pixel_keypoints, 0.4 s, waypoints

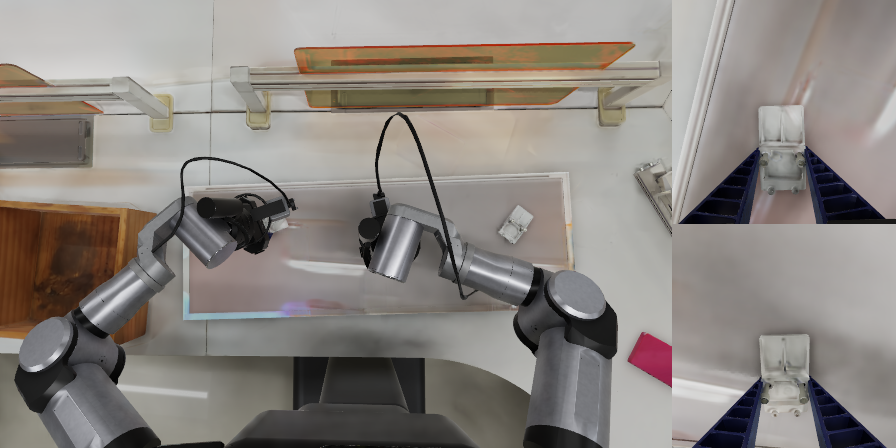R 122 63 959, 4 6 100, 98 -22 -2, 44. L -163 2 972, 30 -5 95, 37 93 -7, 44. Camera 1011, -4 -6 -100

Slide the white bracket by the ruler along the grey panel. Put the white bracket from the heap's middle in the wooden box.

R557541489548542489556539491 L404506490432508493428495490
